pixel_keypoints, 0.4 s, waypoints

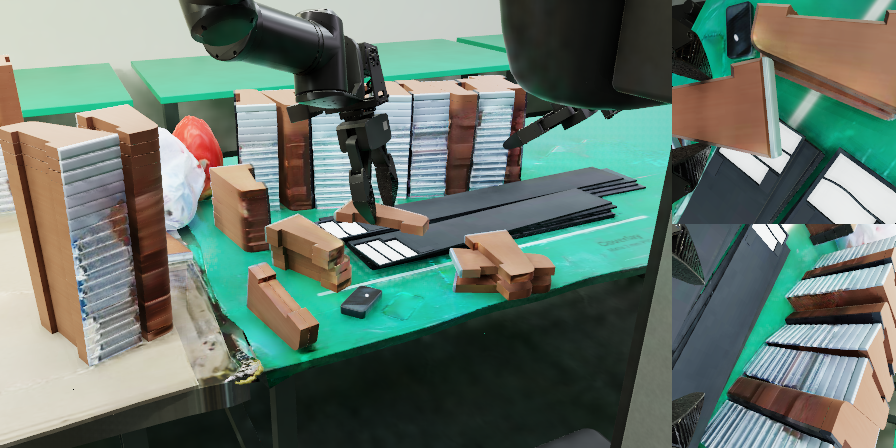R 337 -157 1236, -64 37 67, 59 -33 74, 92. L 75 -17 1071, 21 94 27, 51 -34 79, 56. Camera 524, -1 -92 -40

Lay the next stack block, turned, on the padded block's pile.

R728334500663389502683369498 L622401469635493476635515480
